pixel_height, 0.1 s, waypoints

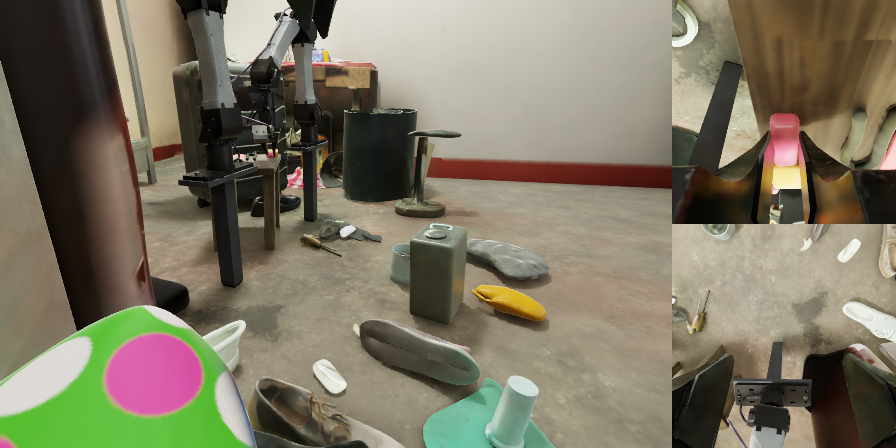R -36 -119 758, 45 88 -14, -31 1 -95, 87. L -220 190 1237, 1 100 1, -100 1 -6, 18. Camera 490, 0 34 94, 100 0 0

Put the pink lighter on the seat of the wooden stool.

R317025609 L269156290499498500512
